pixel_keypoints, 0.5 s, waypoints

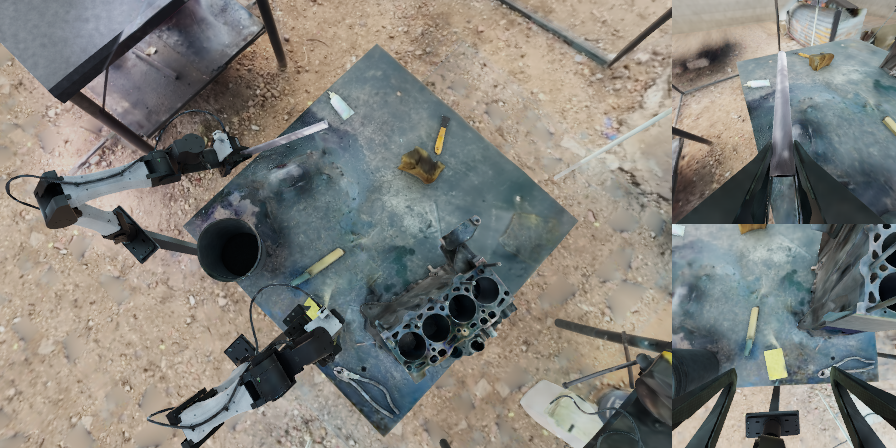R -37 250 906, 35 -18 92, 71 70 -13, 98. L -269 -213 1085, 79 -27 55, 41 90 -14, 22. Camera 1249, 0 -16 -99

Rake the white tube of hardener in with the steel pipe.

R464685500 L383369494423362495418350494
